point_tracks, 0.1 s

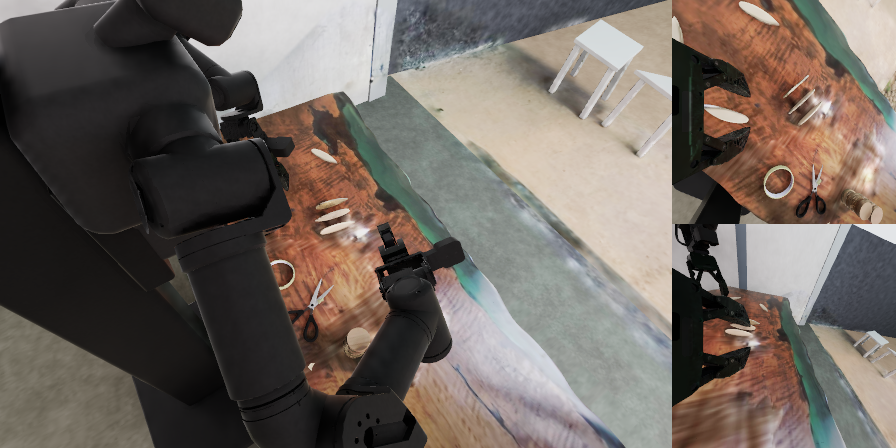R 130 36 942, 0 -30 95, 38 88 28, 43. L -160 -77 1127, 33 65 69, -36 76 -54, 60. Camera 960, 0 -56 -83
0: (395.7, 257.3, 0.827)
1: (384.1, 227.5, 0.933)
2: (392.8, 249.6, 0.950)
10: (263.0, 167.6, 1.044)
11: (275.7, 208.0, 1.105)
12: (287.5, 188.4, 1.149)

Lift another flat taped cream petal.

0: (395.7, 257.3, 0.827)
1: (384.1, 227.4, 0.933)
2: (392.9, 249.7, 0.951)
10: (251.4, 165.0, 1.058)
11: (262.9, 205.7, 1.116)
12: (277.8, 187.5, 1.157)
